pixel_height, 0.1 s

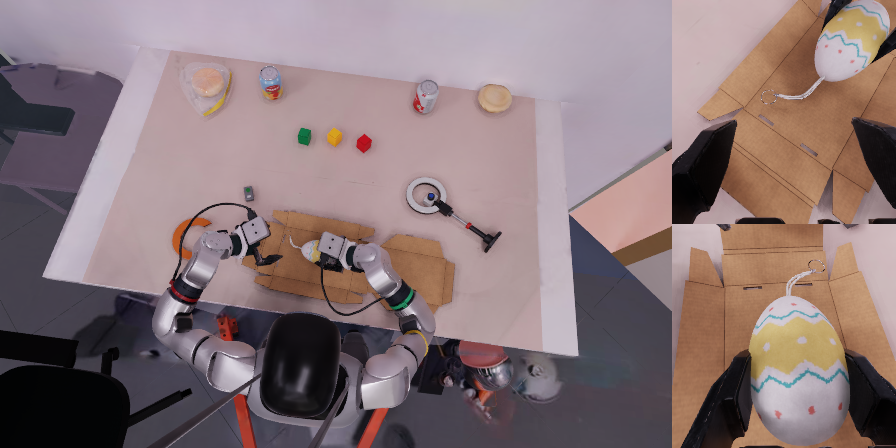R -24 987 302, -72 64 28, 30 -7 95, 53. L -144 954 319, 68 67 30, 42 -1 -91, 84. Camera 1057, 1 93 36, 100 -2 0

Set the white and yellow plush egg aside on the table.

R335256076500513501493 L273242103500500500500
